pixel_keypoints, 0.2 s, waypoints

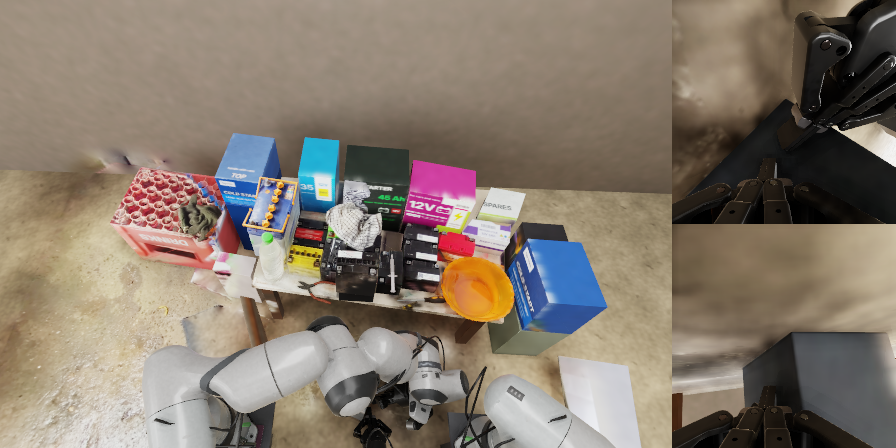R 114 641 1299, -6 -51 86, -99 -7 -11, 0. L 132 604 1305, -69 42 59, -63 6 -78, 0. Camera 1490, -1 -55 -83

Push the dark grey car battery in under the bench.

R529827498525773497520773495 L557749511526756506529753507
